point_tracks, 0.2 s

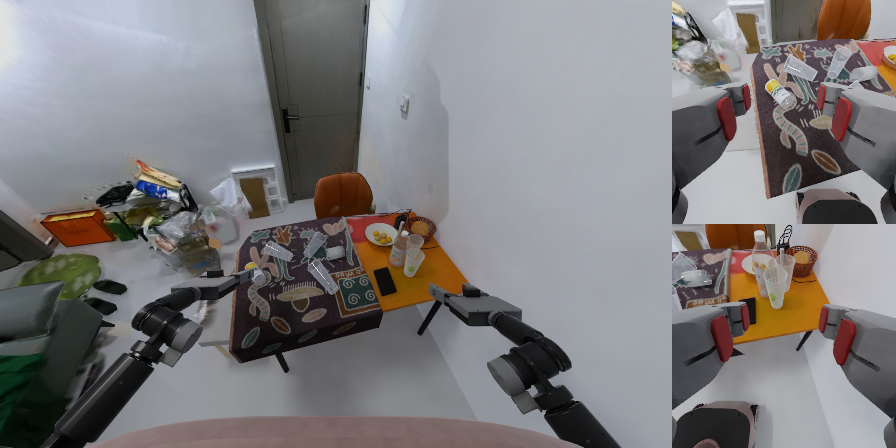R 419 239 853, 2 -2 100, 100 1 -2, 106. L -397 196 910, 2 -1 100, 100 -1 -2, 105. Base. Camera 1001, 0 -73 -68
0: (466.0, 299.4, 0.733)
1: (431.2, 287.9, 0.854)
2: (465.3, 288.3, 0.852)
10: (220.5, 280.9, 0.790)
11: (251.9, 273.0, 0.908)
12: (220.8, 273.2, 0.911)
base: (0.000, 0.000, 0.000)

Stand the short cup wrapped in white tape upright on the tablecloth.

10: (220.5, 280.9, 0.790)
11: (251.9, 273.1, 0.908)
12: (220.8, 273.3, 0.911)
base: (0.009, 0.003, -0.011)
